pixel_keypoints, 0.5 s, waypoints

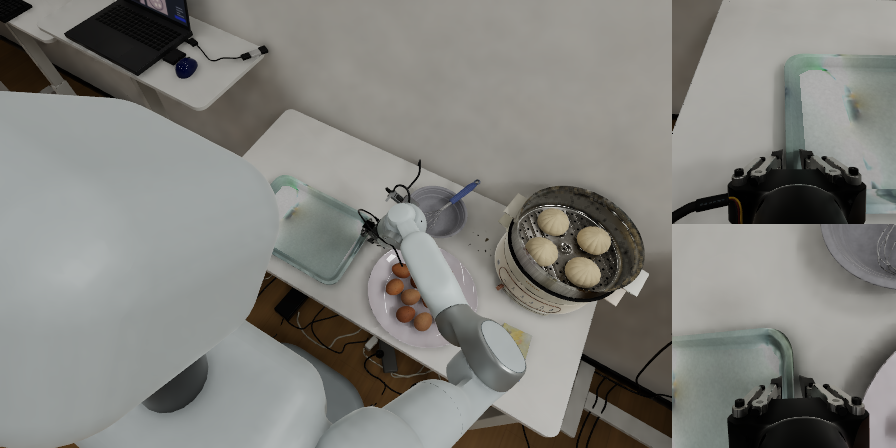R 90 41 1192, -25 14 96, 78 62 11, 22. L -278 -26 1232, 36 -3 93, 85 43 -31, 21. Camera 1071, 0 -50 -87

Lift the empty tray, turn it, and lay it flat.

R551501432528502439543518440 L374478434407484438394473442
